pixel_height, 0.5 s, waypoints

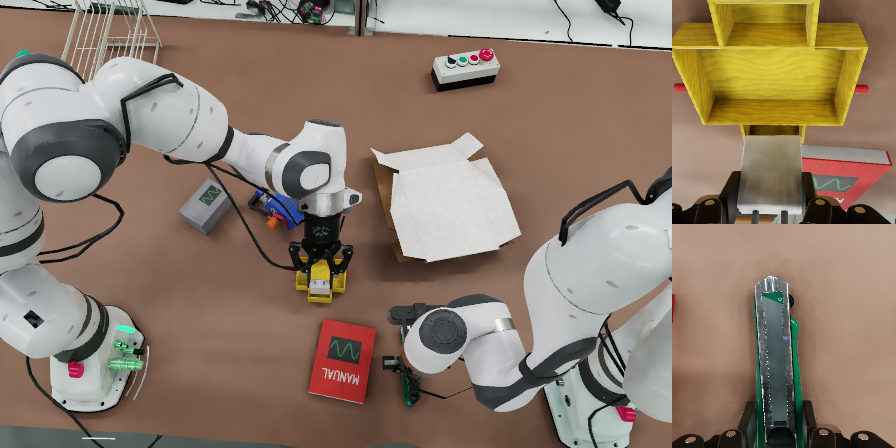R 170 1094 172, 0 100 1, 100 0 2, 35. L -27 1025 345, -4 77 -64, 100 0 -6, 45. Camera 1110, 1 90 43, 100 -1 0

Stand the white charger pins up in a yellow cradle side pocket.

R410369017500500500465 L320284071501501500461
